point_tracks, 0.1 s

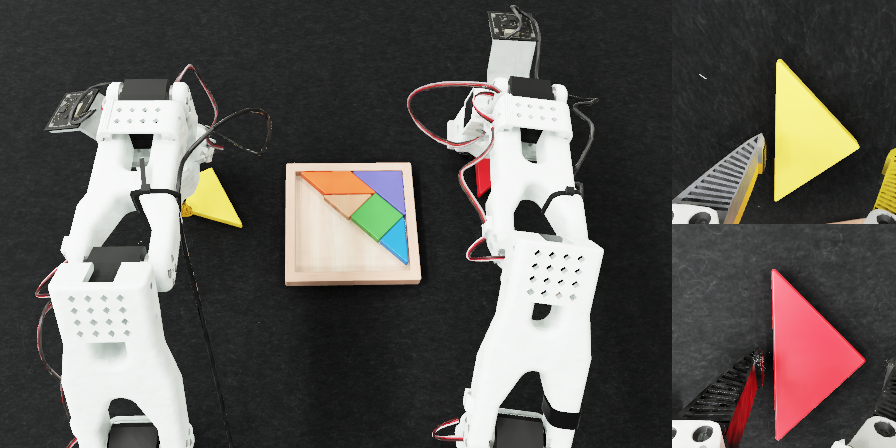R 151 -71 624, -1 15 99, 100 2 0, 58. L -131 -30 580, -4 43 90, 29 -86 42, 56. Camera 540, 3 -43 -90
0: (525.7, 113.1, 0.505)
1: (449.5, 151.1, 0.624)
2: (527.7, 152.9, 0.624)
10: (167.0, 114.8, 0.472)
11: (209.4, 158.2, 0.596)
12: (177.2, 227.2, 0.564)

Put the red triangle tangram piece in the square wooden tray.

0: (525.7, 113.0, 0.505)
1: (452.2, 150.8, 0.624)
2: (525.0, 152.4, 0.624)
10: (166.7, 111.7, 0.471)
11: (209.4, 155.6, 0.596)
12: (176.8, 225.3, 0.563)
